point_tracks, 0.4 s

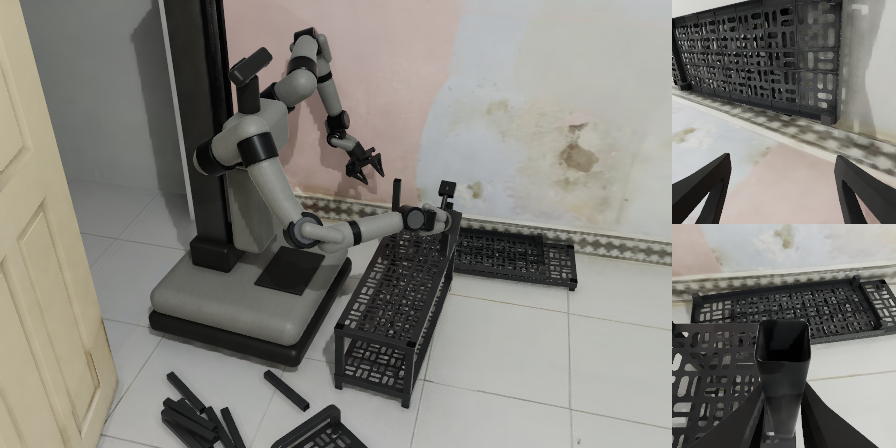R 317 -12 1925, 32 -3 95, 93 19 -30, 22. L 129 -158 2300, 56 77 32, -78 34 53, 66. Camera 1451, 0 -83 -56
0: (439.6, 221.0, 1.812)
1: (439.6, 218.6, 1.932)
2: (453.9, 221.3, 1.919)
10: (354.6, 149.6, 2.261)
11: (363.8, 182.5, 2.323)
12: (384.1, 172.9, 2.277)

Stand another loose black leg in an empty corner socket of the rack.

0: (444.2, 216.3, 1.842)
1: (446.0, 210.7, 1.959)
2: (455.7, 212.6, 1.951)
10: (354.6, 149.6, 2.261)
11: (363.8, 182.4, 2.322)
12: (384.1, 172.9, 2.277)
